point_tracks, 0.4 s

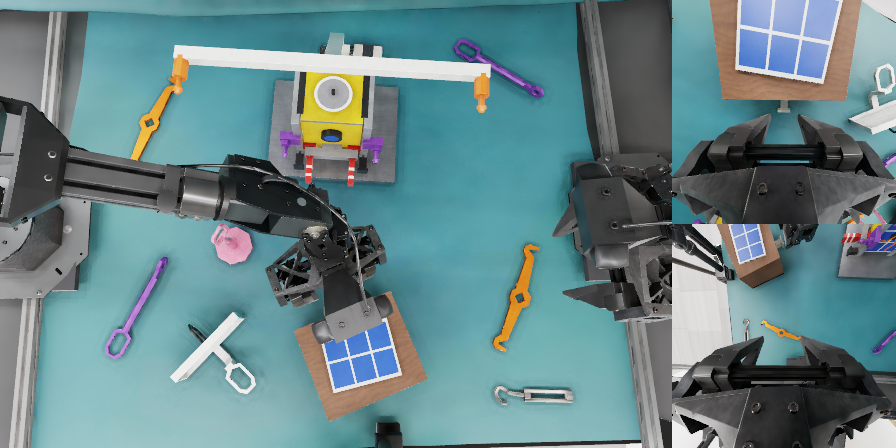R 263 41 573, -40 31 86, -2 -94 33, 63. L -5 90 723, 10 49 87, -92 37 -10, 46. Camera 778, 0 -20 -98
0: (671.8, 228.3, 0.469)
1: (575.3, 296.8, 0.559)
2: (562.8, 225.7, 0.586)
10: (321.2, 249.9, 0.619)
11: (310.8, 296.5, 0.720)
12: (353.3, 278.6, 0.726)

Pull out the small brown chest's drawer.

0: (676.1, 228.6, 0.464)
1: (577.5, 298.3, 0.553)
2: (564.0, 226.5, 0.581)
10: (323.5, 255.9, 0.622)
11: (315.3, 301.8, 0.722)
12: (357.3, 284.2, 0.727)
